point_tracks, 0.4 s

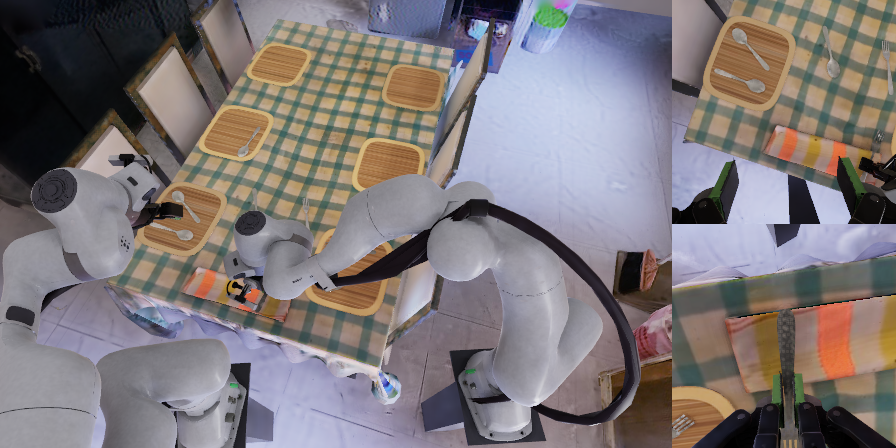R -201 192 1118, -4 57 82, -92 -34 19, 11. L -417 -19 903, -1 8 100, 100 -6 1, 88. Camera 1134, -1 -51 -86
0: (262.5, 270.1, 1.020)
1: (272.0, 291.6, 1.115)
2: (262.4, 287.6, 1.121)
10: (132.8, 209.8, 0.783)
11: (182.1, 214.5, 0.904)
12: (136.2, 217.1, 0.902)

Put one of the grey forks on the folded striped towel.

0: (255.9, 278.1, 1.025)
1: (265.4, 298.2, 1.120)
2: (259.0, 296.4, 1.123)
